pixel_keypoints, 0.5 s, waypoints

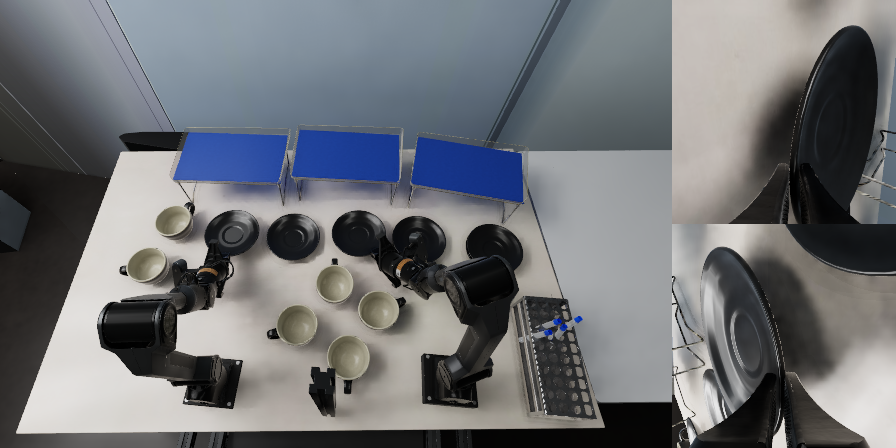R 111 80 1035, -43 -26 86, 32 85 42, 5. L -309 91 1024, 5 -39 92, 5 -92 -39, 5. Camera 986, 0 -50 -86

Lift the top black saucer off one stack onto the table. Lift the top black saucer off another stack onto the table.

R566566517539542517540549513 L374588516389552518390560514
